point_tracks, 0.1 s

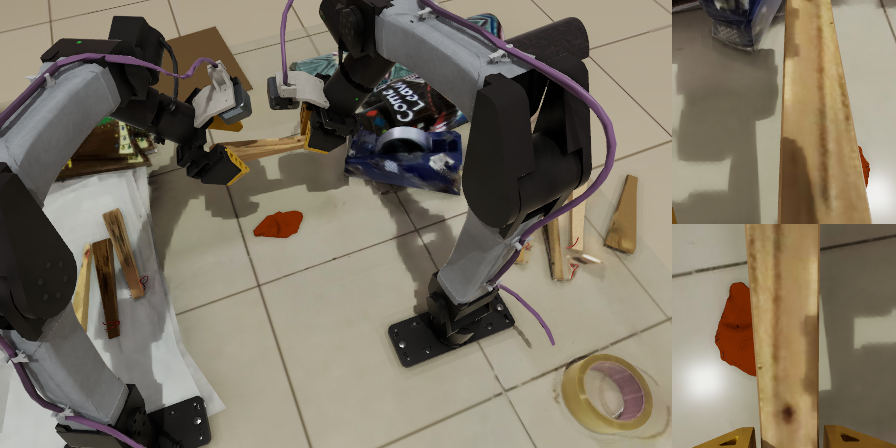R -43 -134 674, -55 50 67, -20 -86 48, 19. L -151 -120 668, 68 22 70, 21 85 -48, 81. Camera 697, -1 -50 -86
0: (352.4, 83.5, 0.593)
1: (310.6, 148.2, 0.665)
2: (306.4, 129.3, 0.683)
10: (164.2, 116.2, 0.584)
11: (242.0, 172.7, 0.644)
12: (235.2, 122.9, 0.692)

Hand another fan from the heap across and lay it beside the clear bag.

0: (352.5, 83.8, 0.592)
1: (309.5, 144.5, 0.667)
2: (307.3, 134.9, 0.677)
10: (164.7, 118.0, 0.584)
11: (242.7, 174.9, 0.641)
12: (236.1, 125.7, 0.692)
